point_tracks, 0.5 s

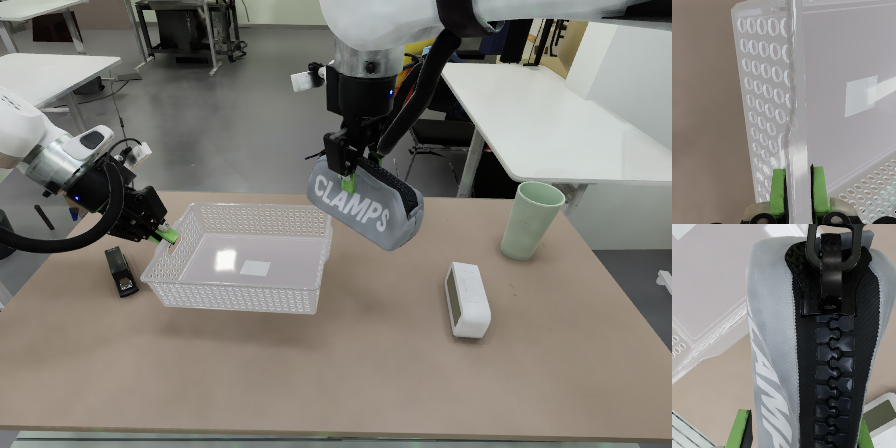R 40 -69 587, -2 78 63, 71 -43 56, 53. L -299 27 665, 67 62 41, 74 -48 -48, 12. Camera 566, 2 -78 -62
0: (366.9, 105.7, 0.512)
1: (345.3, 188.8, 0.567)
2: (376.2, 171.9, 0.608)
10: (106.3, 195.3, 0.615)
11: (173.2, 234.6, 0.657)
12: (163.8, 243.0, 0.673)

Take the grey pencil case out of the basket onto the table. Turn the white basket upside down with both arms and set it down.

0: (414.1, 109.6, 0.506)
1: (391.9, 185.5, 0.578)
2: (412.0, 183.0, 0.585)
10: (63.2, 141.5, 0.535)
11: (141.9, 190.6, 0.585)
12: (135.4, 197.5, 0.594)
